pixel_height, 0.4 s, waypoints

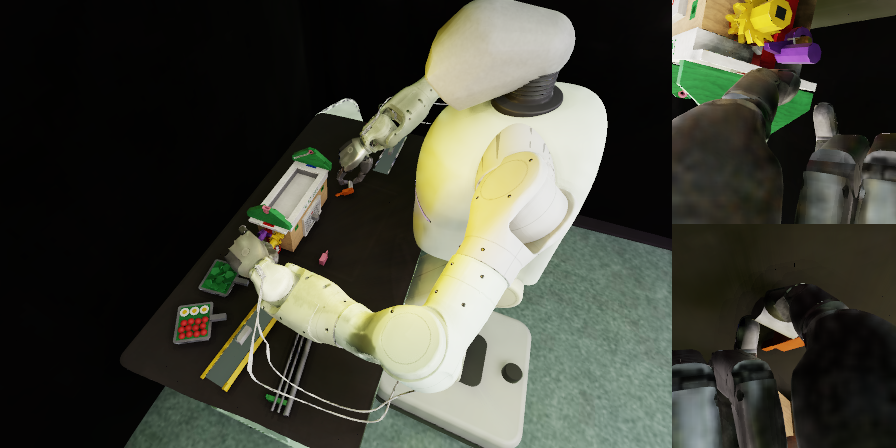R 52 836 906, -2 100 -2, 100 2 -4, 13, tips -28 -86 195, -26 -104 196, -15 -76 100, 4 -80 92, 22 -87 79. L -204 716 555, -8 70 70, -88 -39 28, 22, tips -32 89 193, -31 117 192, -12 79 98, 5 80 91, 24 86 80. Camera 863, 0 76 65, 100 0 0

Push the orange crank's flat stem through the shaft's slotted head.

R350179042500500500489l500500500 L256241147500500500502t500501500i500499500m500500500r500500500
